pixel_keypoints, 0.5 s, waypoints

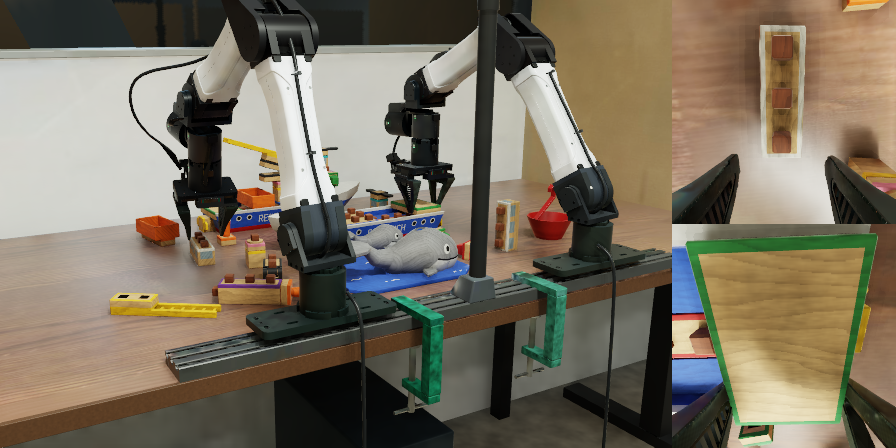R 185 -38 1474, 1 97 22, 86 -12 50, 63. L -235 11 1254, -8 88 47, 94 -9 34, 55. Camera 379, 0 -97 -24

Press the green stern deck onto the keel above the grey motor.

R589388501574475503601470499 L370425503393513504348518502
